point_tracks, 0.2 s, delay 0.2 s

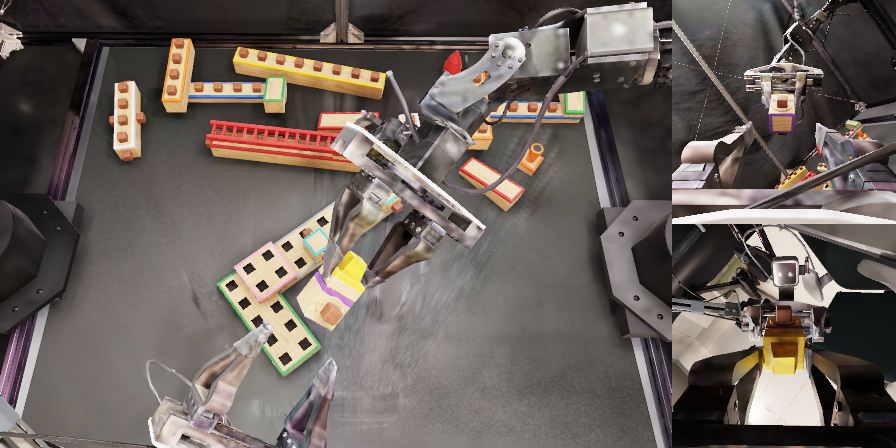R 8 45 455, -61 79 11, 75 52 42, 30. L -33 111 454, 51 -85 9, 75 50 42, 63. Camera 729, 0 -41 -91
0: (432.8, 164.6, 0.442)
1: (322.8, 262.3, 0.444)
2: (366.3, 290.3, 0.465)
10: (222.2, 479.7, 0.443)
11: (333.9, 372.4, 0.471)
12: (257.6, 333.7, 0.436)

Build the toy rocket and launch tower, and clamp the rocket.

0: (432.8, 164.6, 0.442)
1: (336.4, 271.0, 0.451)
2: (353.7, 282.1, 0.459)
10: (232.9, 456.1, 0.448)
11: (342.2, 350.9, 0.479)
12: (267.4, 310.8, 0.443)
